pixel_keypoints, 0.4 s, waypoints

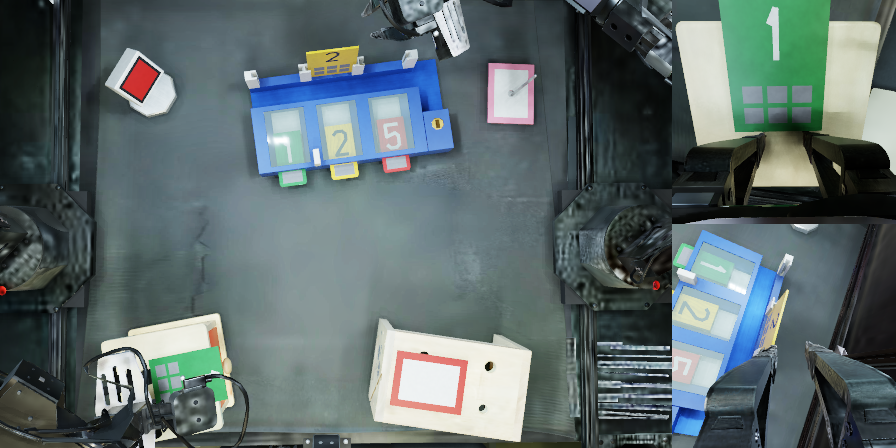R 49 -260 665, -72 11 69, -39 -88 -27, 21. L -263 235 717, -2 5 100, 18 98 -5, 30. Camera 853, 2 -5 -100

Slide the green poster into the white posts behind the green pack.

R618144500545226501531174499 L289788504326772503320723503
